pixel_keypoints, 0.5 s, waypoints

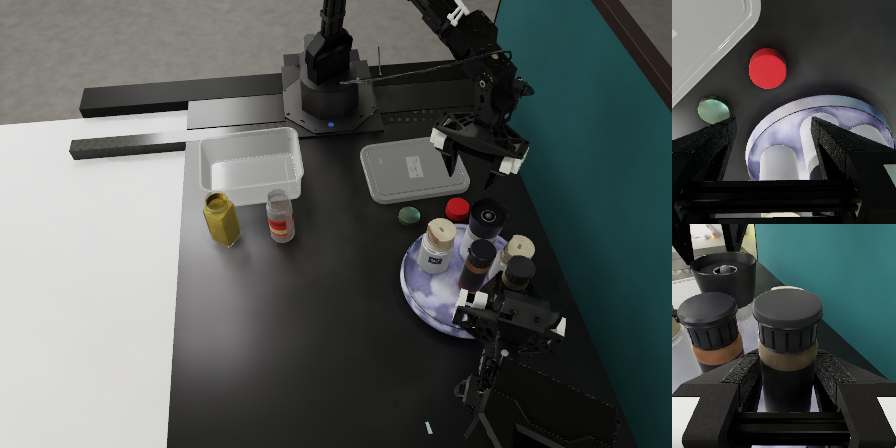R 276 89 832, 32 -68 66, 95 26 -19, 34. L 234 -84 930, 2 62 78, 86 40 -33, 58. Camera 815, 0 -59 -81

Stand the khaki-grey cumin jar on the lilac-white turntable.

R663684523658584519686595521 L643371532649456534606429531
